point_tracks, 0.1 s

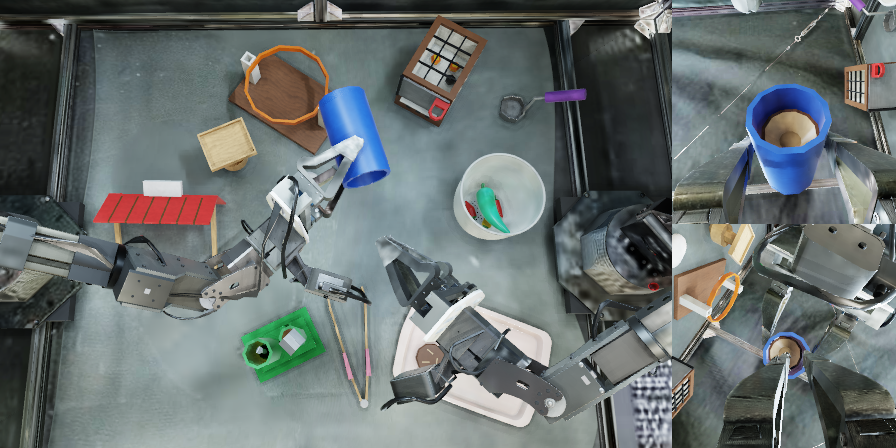R 59 24 587, -69 -62 39, -46 -5 -89, 8. L 19 -82 616, 74 -65 18, -6 20 98, 56. Camera 845, 2 -21 -98
0: (473.9, 319.7, 0.541)
1: (393.4, 245.8, 0.599)
2: (384.2, 245.5, 0.575)
10: (273.7, 220.0, 0.595)
11: (349.7, 163.9, 0.653)
12: (355.3, 142.0, 0.579)

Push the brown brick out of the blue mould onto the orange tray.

0: (467.9, 308.1, 0.551)
1: (389.2, 234.4, 0.606)
2: (380.2, 234.5, 0.581)
10: (274.1, 219.7, 0.595)
11: (349.7, 159.8, 0.645)
12: (355.0, 143.0, 0.581)
